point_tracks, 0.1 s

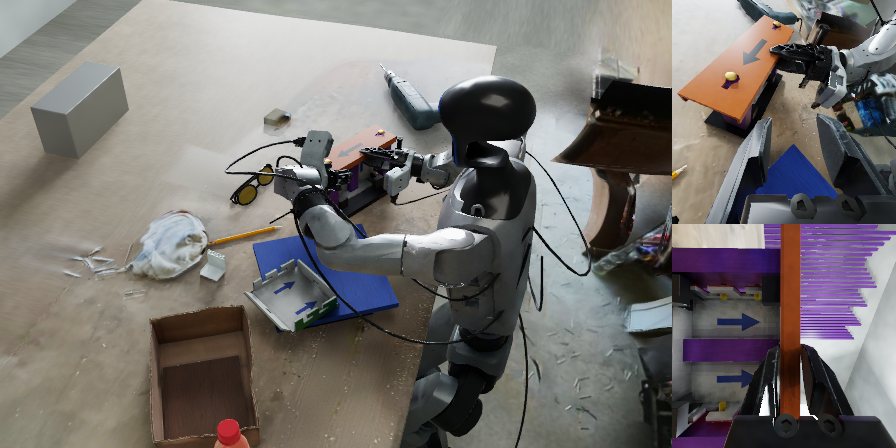R 61 -147 1540, -96 -20 20, 2 -74 -67, 16. L 8 -94 1417, 52 -11 84, 85 11 -51, 37. Camera 1047, 0 -75 -66
0: (418.5, 166.2, 1.516)
1: (363.7, 162.5, 1.552)
2: (364.4, 149.0, 1.528)
10: (306.5, 180.0, 1.315)
11: (352.5, 177.7, 1.402)
12: (328.2, 175.5, 1.431)

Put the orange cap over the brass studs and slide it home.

0: (420.0, 165.6, 1.518)
1: (365.5, 159.3, 1.550)
2: (365.8, 151.8, 1.537)
10: (306.4, 180.1, 1.315)
11: (352.4, 177.8, 1.402)
12: (328.3, 175.6, 1.431)
